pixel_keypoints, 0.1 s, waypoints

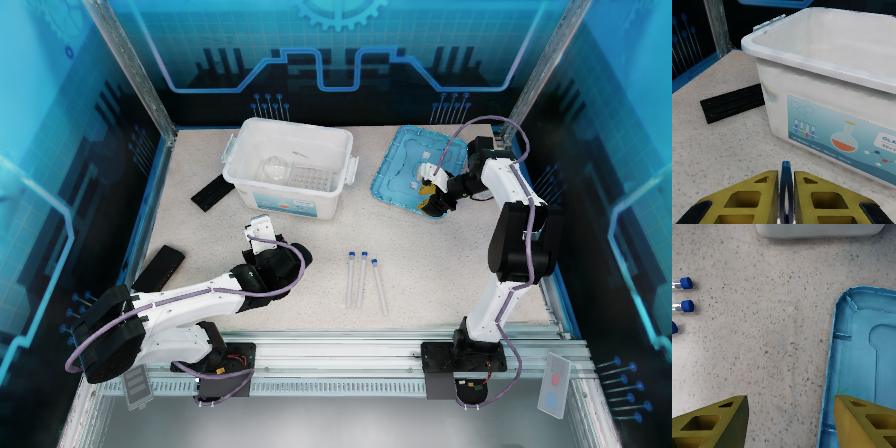R 231 -65 989, -68 23 70, 20 -85 48, 40. L -182 16 898, -32 -66 68, 94 -29 15, 5. Camera 959, 0 -50 -87

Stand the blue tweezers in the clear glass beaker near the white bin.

R626443499584476501586451497 L438565510432508507425512509
